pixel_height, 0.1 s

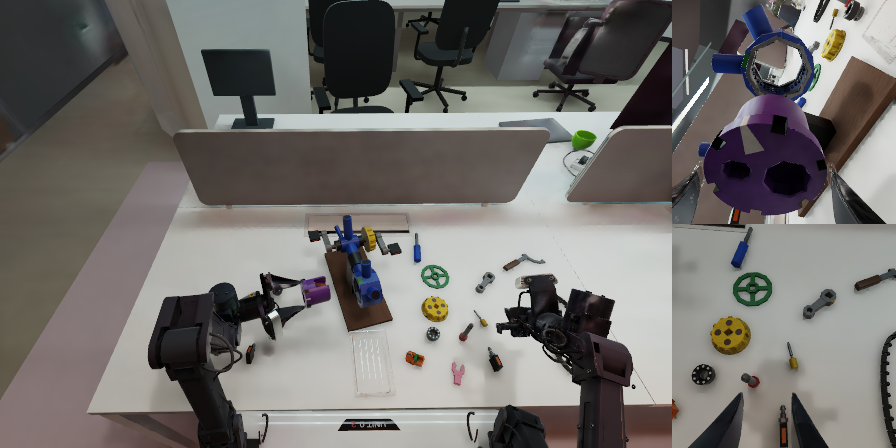R 402 671 344, -7 71 70, 99 0 10, 29. L -91 753 434, 95 5 31, 7 93 -35, 77. Camera 890, 0 74 67, 100 0 0

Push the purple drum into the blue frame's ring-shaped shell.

R515312219500500500501 L312298138512504500459
